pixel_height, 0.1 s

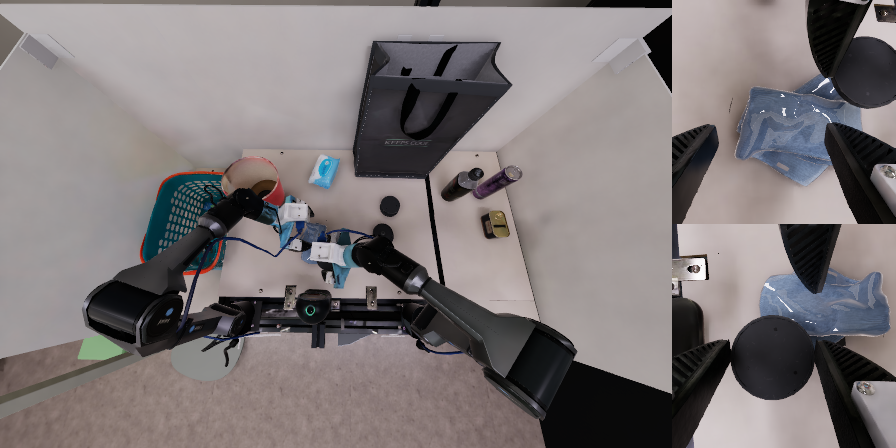R -27 609 64, -46 89 4, 11 1 99, 73. L -91 614 161, 58 81 -7, -4 -6 -100, 92. Camera 690, 0 96 28, 100 0 0

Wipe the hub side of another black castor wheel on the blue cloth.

R329260064500500500482 L310231057501496500501
